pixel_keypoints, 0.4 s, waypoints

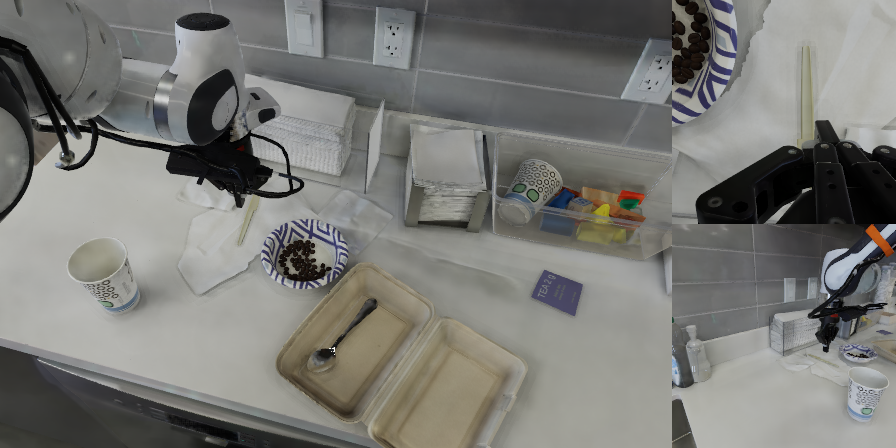R -175 -44 926, 0 66 76, -98 -15 13, 0. Camera 735, 0 -65 -76

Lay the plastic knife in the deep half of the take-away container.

R404420552426491545400486548
